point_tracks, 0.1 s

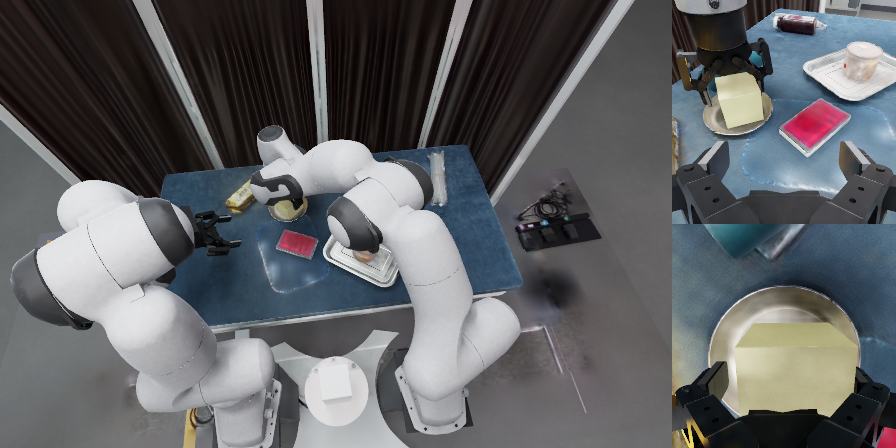R -168 -83 1271, 2 49 87, 74 58 -34, 85. L -304 20 1096, 78 -11 62, 46 77 -44, 85. Camera 1110, -2 -49 -87
0: (282.1, 179.3, 1.166)
1: (276.9, 191.7, 1.289)
2: (298.0, 208.5, 1.253)
10: (192.9, 235.8, 1.021)
11: (240.0, 244.5, 1.072)
12: (228.0, 217.2, 1.119)

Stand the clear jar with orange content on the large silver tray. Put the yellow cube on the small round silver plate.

0: (281.9, 178.5, 1.161)
1: (276.9, 191.1, 1.284)
2: (297.9, 208.0, 1.247)
